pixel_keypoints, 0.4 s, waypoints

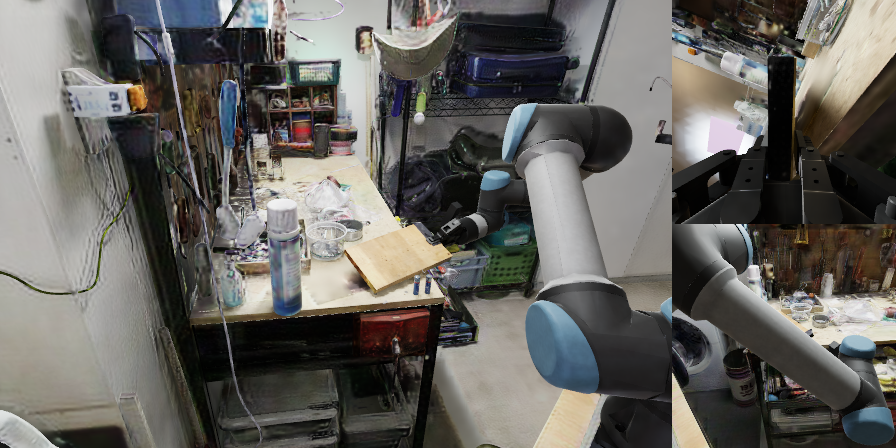R 265 54 1071, -84 25 -49, -19 70 68, 18. Camera 560, -1 -90 -44

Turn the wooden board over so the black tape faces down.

R625504492597518497593522488
